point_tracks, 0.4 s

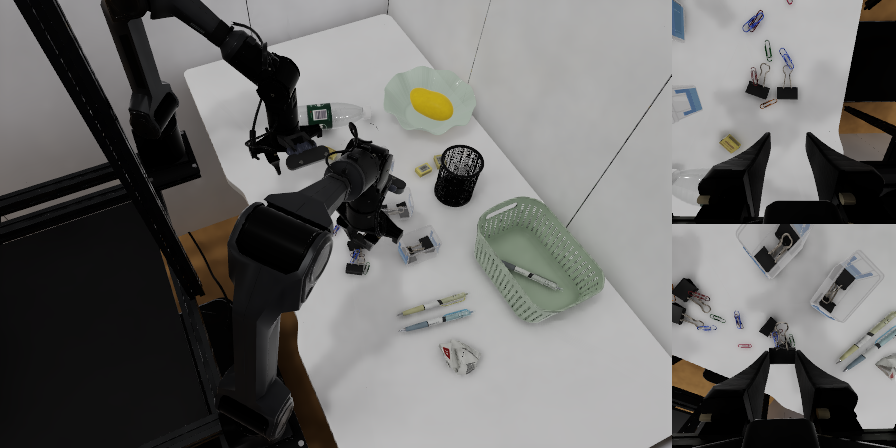R 49 25 932, 2 52 85, 83 46 -31, 32. L -97 -121 1043, 0 55 84, -92 33 -22, 42. Camera 883, -1 -54 -84
0: (364.6, 200.6, 0.830)
1: (350.9, 230.9, 0.940)
2: (375.0, 244.3, 0.924)
10: (283.9, 123.1, 0.943)
11: (274.5, 169.5, 1.037)
12: (303.0, 160.3, 1.050)

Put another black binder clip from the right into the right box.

0: (391.5, 199.4, 0.834)
1: (379.1, 229.8, 0.944)
2: (394.3, 244.1, 0.927)
10: (290.7, 139.0, 0.929)
11: (284.0, 183.3, 1.024)
12: (306.1, 176.1, 1.035)
